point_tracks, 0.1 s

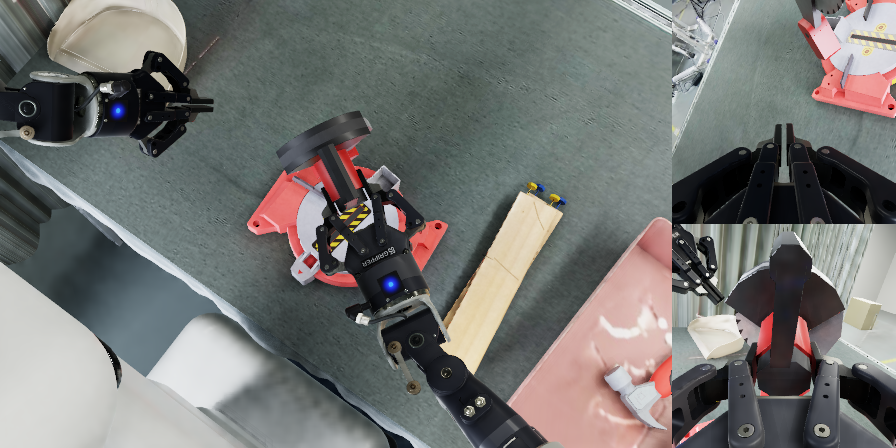R 11 -46 931, -41 -86 32, 89 -45 -7, 45. L -174 -155 971, 68 -12 72, -12 95 27, 7. Camera 1102, 0 -29 -96
0: (385.9, 271.7, 0.893)
1: (321.6, 199.1, 0.934)
2: (368.2, 175.6, 0.929)
10: (120.0, 104.8, 0.884)
11: (201.3, 114.9, 0.975)
12: (202.9, 94.3, 0.967)

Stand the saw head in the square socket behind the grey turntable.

0: (403.2, 273.6, 0.892)
1: (350.3, 196.0, 0.933)
2: (363.7, 187.4, 0.929)
10: (119.8, 81.3, 0.873)
11: (201.0, 100.9, 0.964)
12: (202.5, 85.3, 0.962)
